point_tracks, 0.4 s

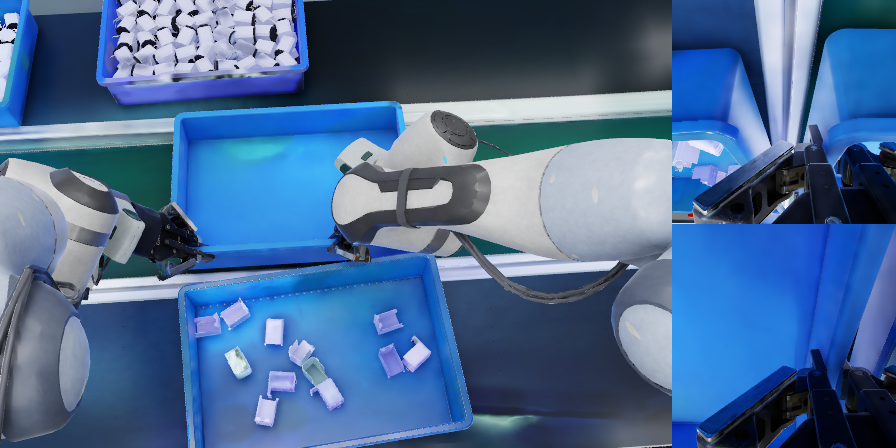R -2 34 1099, -43 45 78, 11 89 -45, 12. L -216 49 1099, 64 30 71, -8 -89 45, 11. Camera 1081, 0 -44 -90
0: (369.2, 211.0, 1.005)
1: (333.8, 235.8, 1.106)
2: (335.9, 253.2, 1.092)
10: (144.3, 232.6, 1.014)
11: (205.7, 245.0, 1.106)
12: (205.6, 262.2, 1.092)

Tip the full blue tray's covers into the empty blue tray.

0: (366.2, 206.9, 1.014)
1: (330.1, 232.1, 1.113)
2: (330.9, 243.1, 1.104)
10: (143.5, 228.2, 1.023)
11: (203.8, 243.3, 1.114)
12: (203.6, 254.2, 1.105)
